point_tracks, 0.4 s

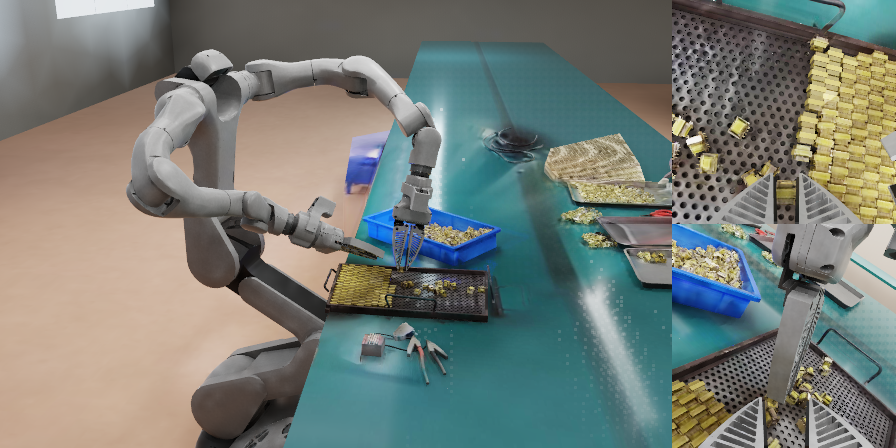R 105 80 1846, 89 32 33, 39 -16 -91, 29. L 178 108 1876, -19 98 5, -98 -18 -7, 15. Camera 815, 0 -94 -34
0: (335.2, 240.0, 1.806)
1: (371.6, 255.3, 1.868)
2: (379.9, 253.0, 1.823)
10: (411.2, 220.2, 1.870)
11: (396.3, 263.1, 1.875)
12: (408.9, 265.4, 1.877)

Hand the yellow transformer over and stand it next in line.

0: (328.3, 239.8, 1.802)
1: (364.9, 255.5, 1.864)
2: (373.1, 253.3, 1.819)
10: (404.0, 229.0, 1.843)
11: (392.1, 271.7, 1.870)
12: (402.5, 273.3, 1.868)
